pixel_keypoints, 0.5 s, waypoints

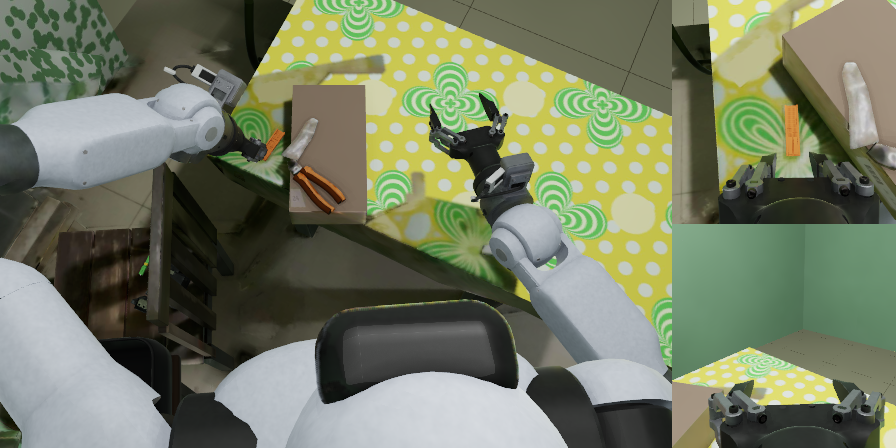R 208 -214 1020, -23 -81 55, 97 -22 7, 89. L -153 -143 1114, 21 2 98, 85 49 -19, 38. Camera 1736, 0 -32 -95

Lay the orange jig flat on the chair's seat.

R643393500587327500649306500 L414368549445392545423374543
